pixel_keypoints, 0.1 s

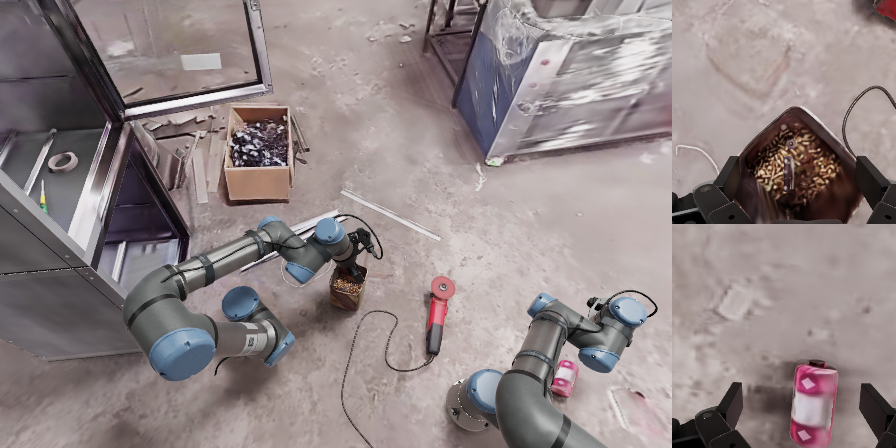R 750 377 1215, 10 52 85, 86 38 -34, 88. L 62 153 1314, 27 44 86, 43 74 -52, 88. Camera 1357, 0 -57 -82

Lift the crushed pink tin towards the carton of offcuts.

R754707510716709506751738507
